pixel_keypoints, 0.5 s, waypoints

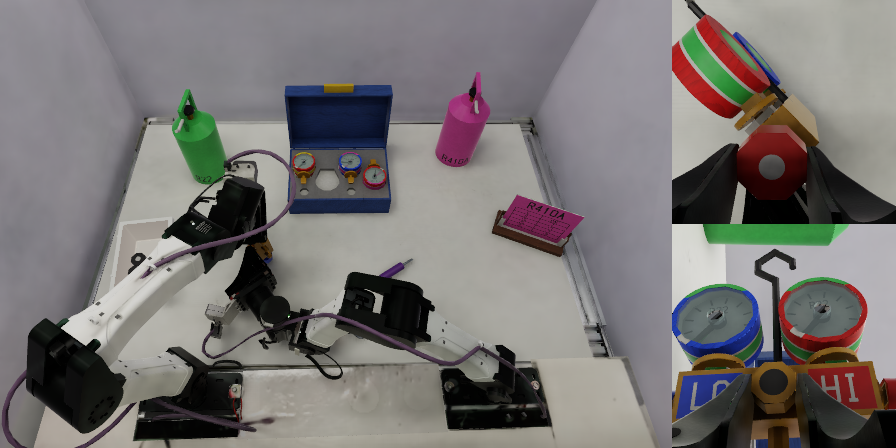R -193 71 959, -60 -69 40, -4 -48 -88, 22. L -180 3 896, -1 -25 97, 100 -1 1, 32. Camera 939, 0 -52 -85

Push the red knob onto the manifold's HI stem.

R446607498417548488416542508 L401527506420510508410510509
